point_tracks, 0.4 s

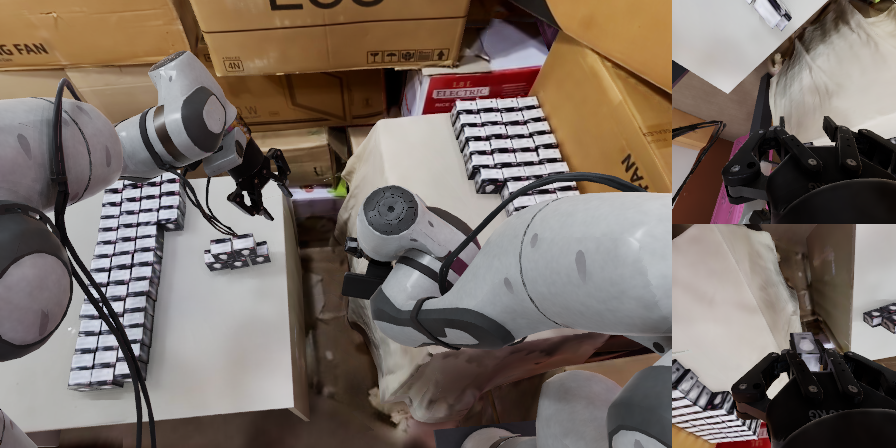R 88 67 904, 5 25 97, -98 -15 9, 32. L -117 -38 928, 42 63 66, 57 -75 35, 59. Camera 1136, 0 -43 -90
0: (383.2, 245.3, 0.788)
1: (393.2, 259.8, 0.902)
2: (367.3, 255.6, 0.906)
10: (246.1, 163.4, 0.849)
11: (290.2, 191.3, 0.942)
12: (266.3, 219.9, 0.914)

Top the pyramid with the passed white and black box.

0: (353.1, 238.7, 0.796)
1: (352.9, 251.4, 0.913)
2: (343.3, 254.1, 0.910)
10: (285.1, 160.4, 0.829)
11: (324.4, 197.4, 0.914)
12: (293.4, 221.0, 0.891)
